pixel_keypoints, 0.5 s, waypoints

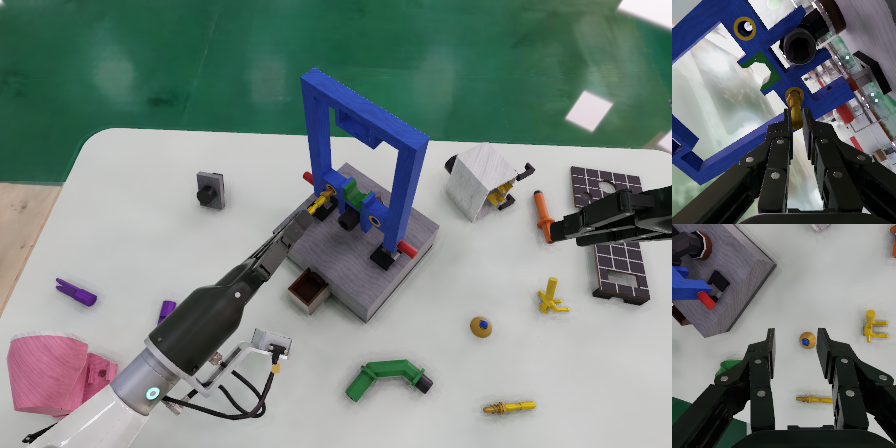R 274 11 475, -34 20 92, 94 17 31, 34. L -47 -4 570, 64 -68 34, -40 8 91, 9. Camera 651, -3 -49 -87

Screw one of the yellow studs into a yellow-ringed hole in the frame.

R850478500717508499755520502 L407585504467493497472490512
